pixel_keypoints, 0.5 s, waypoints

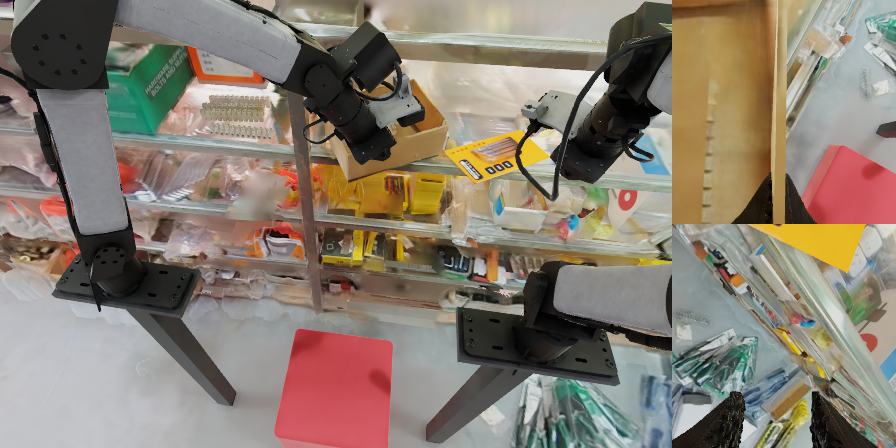R 366 -90 578, 24 24 94, 67 -74 2, 35. L 84 -123 671, 50 32 80, 35 78 -52, 3. Camera 1243, 0 -62 -78

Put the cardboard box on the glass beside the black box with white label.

R772356500727430500749394500 L516338510547399522534351530
